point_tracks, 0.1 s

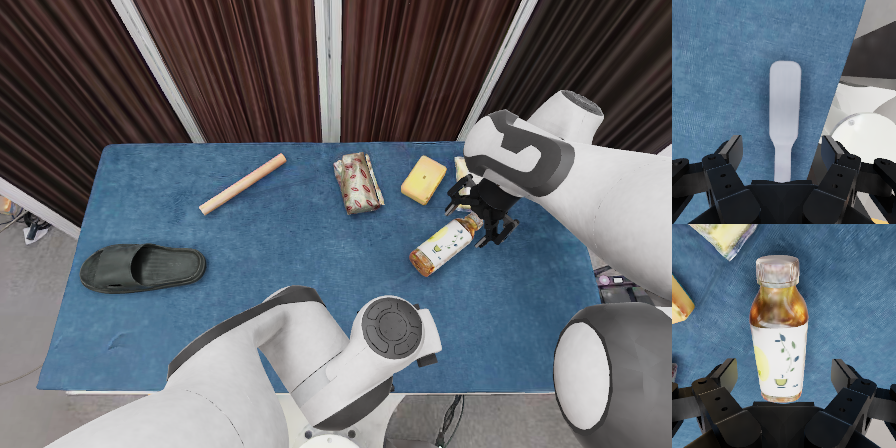R 271 8 848, -29 57 76, 60 73 -32, 82. L 66 243 746, 1 39 92, 25 89 -38, 70. Camera 883, -1 -39 -92
0: (498.4, 191.3, 0.756)
1: (447.6, 210.1, 0.864)
2: (481.6, 245.7, 0.831)
10: (376.8, 347.6, 0.635)
11: (378.4, 379.9, 0.728)
12: (364.9, 330.8, 0.763)

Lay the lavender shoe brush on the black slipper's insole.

0: (498.5, 191.3, 0.756)
1: (447.6, 210.1, 0.864)
2: (481.5, 245.6, 0.831)
10: (378.1, 349.4, 0.651)
11: (379.0, 381.0, 0.744)
12: (366.5, 332.6, 0.778)
